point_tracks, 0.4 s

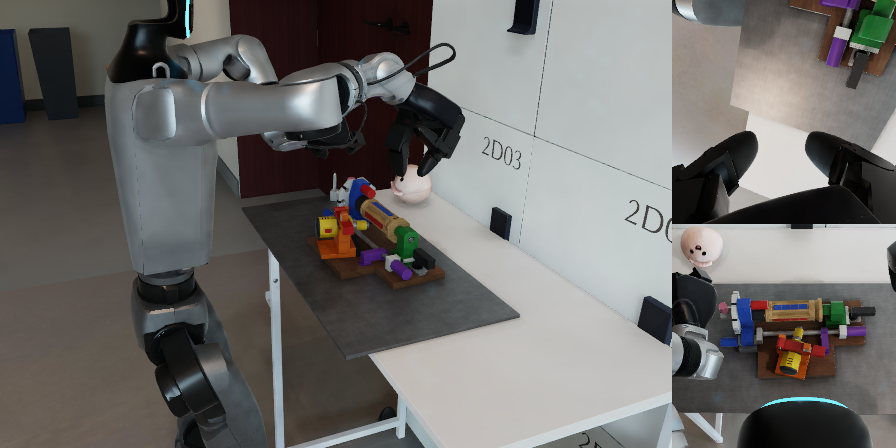R 113 -76 905, -19 95 26, 77 -2 64, 33, tips -16 63 128, -16 106 125, -50 44 59. L 3 -151 1295, 15 32 94, 99 -11 -12, 37, tips 11 60 124, 12 105 131, 46 41 54. Camera 514, 1 -92 -40
0: (432.9, 88.3, 0.874)
1: (400.7, 170.6, 0.888)
2: (426.2, 172.0, 0.922)
3: (-0.016, 0.063, 0.128)
4: (-0.016, 0.106, 0.125)
5: (-0.050, 0.044, 0.059)
10: (328.2, 123.9, 1.183)
11: (351.1, 149.3, 1.292)
12: (324.1, 152.8, 1.299)
13: (0.011, 0.060, 0.124)
14: (0.012, 0.105, 0.131)
15: (0.046, 0.041, 0.054)

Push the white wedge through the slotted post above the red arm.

0: (432.9, 88.3, 0.874)
1: (399.2, 170.5, 0.886)
2: (427.7, 172.0, 0.924)
3: (-0.016, 0.064, 0.128)
4: (-0.016, 0.105, 0.125)
5: (-0.050, 0.044, 0.058)
10: (319.3, 147.4, 1.211)
11: (347.1, 161.0, 1.321)
12: (318.1, 160.0, 1.334)
